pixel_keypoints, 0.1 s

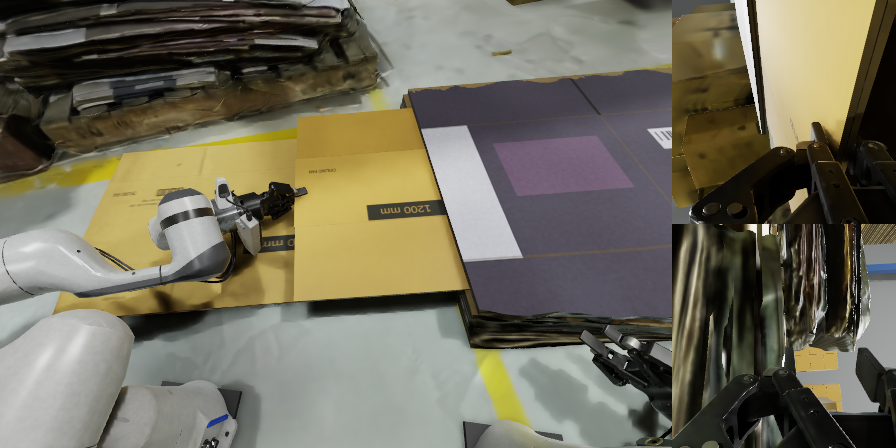R 455 194 505, -69 -63 36, 2 -52 -86, 48. L -90 -78 763, 87 -30 38, -19 52 83, 17. Camera 684, -5 -52 -86

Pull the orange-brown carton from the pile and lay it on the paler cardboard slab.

R836753499744672504778660495 L419466481464452477465444496
